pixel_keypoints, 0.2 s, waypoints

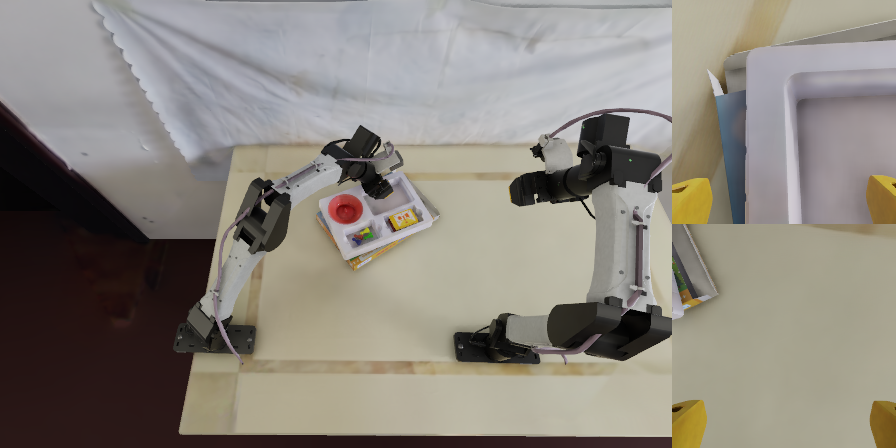R 436 -72 769, -3 4 100, 99 -14 3, 74. L 138 -130 1040, 60 13 79, 38 82 -43, 66. Camera 935, -1 -48 -88

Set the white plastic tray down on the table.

R725438530669459519698441529 L520423517548454519536425516
